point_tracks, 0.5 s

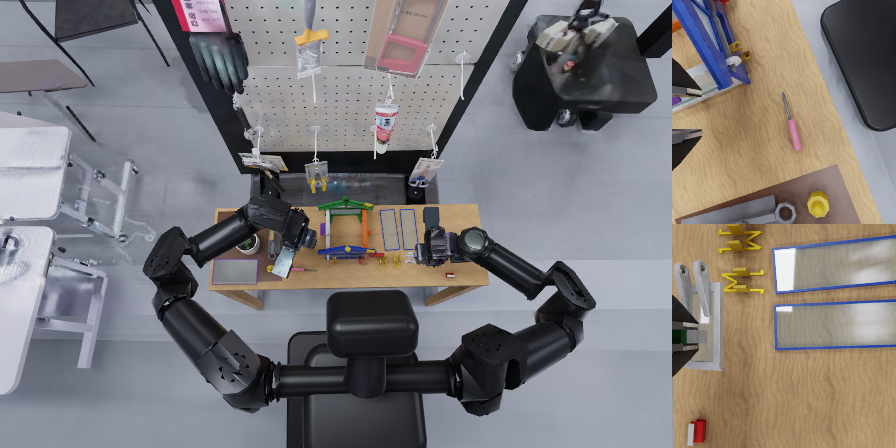R 286 119 1197, 1 30 95, 100 -1 -1, 10. L -94 62 1158, 10 25 96, -94 -31 18, 25. Camera 1354, 0 -32 -95
0: (430.9, 251.8, 1.082)
1: (417.8, 260.0, 1.197)
2: (426.9, 260.0, 1.197)
10: (299.4, 235.0, 1.043)
11: (300.2, 241.1, 1.162)
12: (313.3, 245.6, 1.154)

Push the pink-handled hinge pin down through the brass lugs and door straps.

0: (410.5, 269.0, 1.065)
1: (399.7, 262.8, 1.185)
2: (405.8, 262.8, 1.185)
10: (288.4, 241.3, 1.048)
11: (295.4, 244.1, 1.169)
12: (305.6, 252.4, 1.155)
